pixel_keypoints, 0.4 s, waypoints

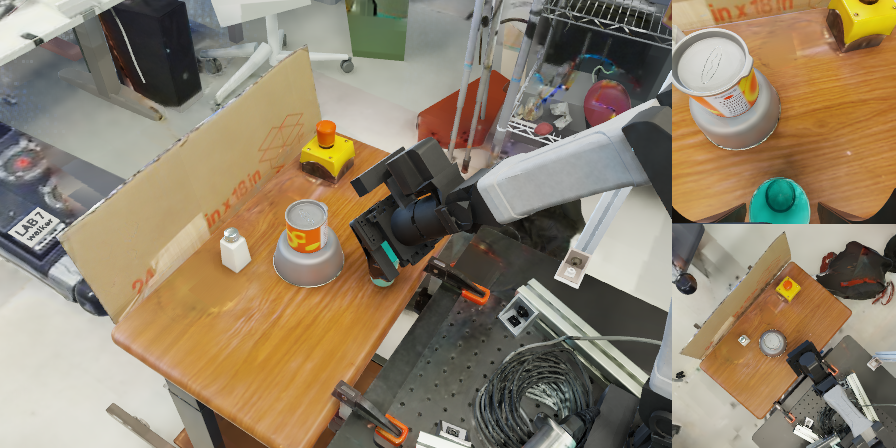R 85 59 846, -45 21 87, 70 -52 49, 69. Camera 706, 1 -68 -73

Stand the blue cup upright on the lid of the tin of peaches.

R595533509529577507568529509
